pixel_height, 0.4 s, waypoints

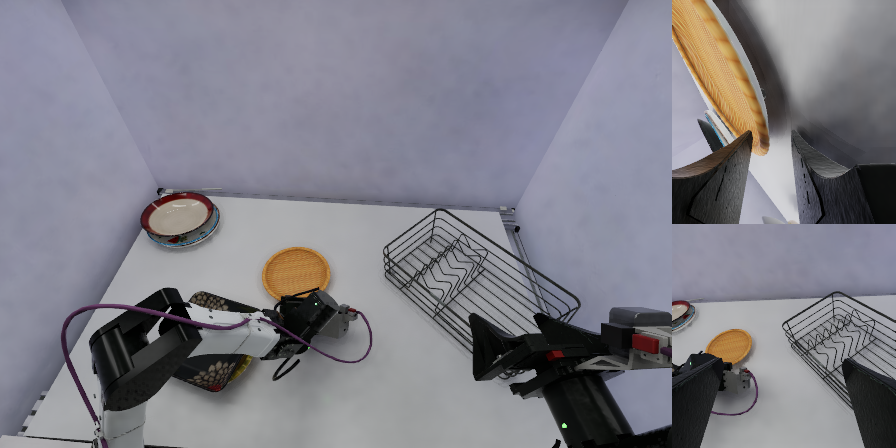R 225 402 209, -11 -2 99, 97 19 12, 92. L -104 778 444, 1 64 77, -5 77 -63, 30. Camera 800, 1 74 68, 100 -1 0

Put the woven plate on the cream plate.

R512320398 L294298020501501497497
